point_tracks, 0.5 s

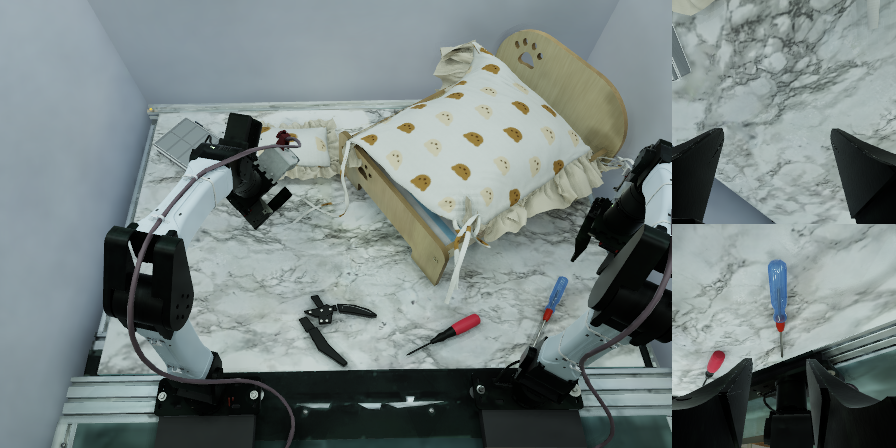R 490 69 895, 0 52 86, 83 48 -29, 47. L -192 -44 989, 7 12 99, 68 72 -14, 91. Camera 957, -2 -50 -87
0: (622.5, 228.0, 0.792)
1: (572.9, 251.0, 0.905)
2: (607.1, 268.3, 0.886)
10: (229.0, 192.8, 0.870)
11: (262.9, 222.3, 0.981)
12: (229.1, 185.0, 0.997)

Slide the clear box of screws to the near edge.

0: (622.5, 228.0, 0.792)
1: (572.8, 250.9, 0.905)
2: (607.3, 268.3, 0.885)
10: (211.1, 165.9, 0.907)
11: (250.9, 182.5, 1.025)
12: (208.0, 156.7, 1.028)
